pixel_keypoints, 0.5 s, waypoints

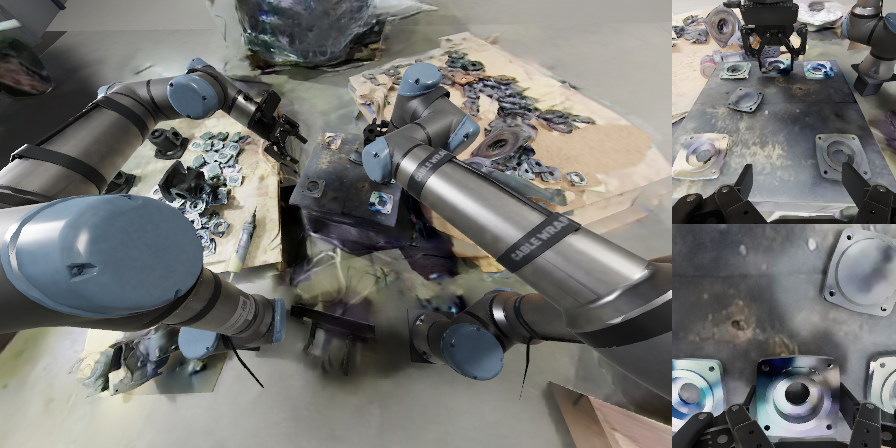R 176 -173 662, 2 37 93, 27 -90 35, 76. L -112 -237 624, 74 42 52, -26 90 -35, 88. Camera 567, -3 -38 -93

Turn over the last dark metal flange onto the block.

R559393512548442518552417504 L433357501461413499472376501
